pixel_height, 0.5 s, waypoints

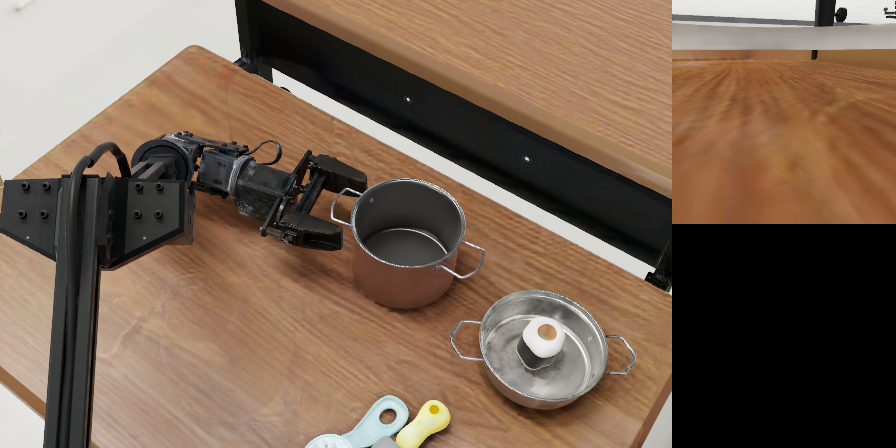R 6 558 458, 93 1 -38, 38 0 93, 51. Camera 613, 0 78 62, 100 0 0

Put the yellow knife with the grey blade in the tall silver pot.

R303186081511501508501
